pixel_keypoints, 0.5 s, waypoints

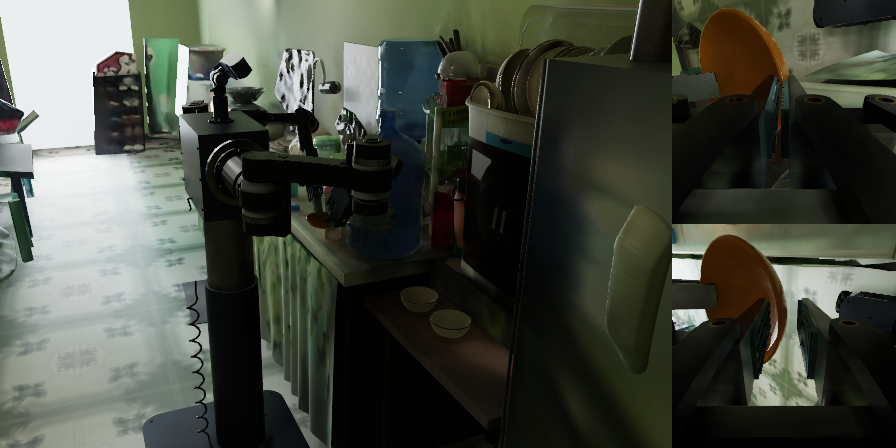R -17 -1 1912, -29 52 81, 30 85 -43, 19. L -56 -38 2003, 18 94 -28, -23 32 92, 3. Camera 908, 0 -94 -34

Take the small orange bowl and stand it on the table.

R506467501494494499495502503 L477431499482485503485480496
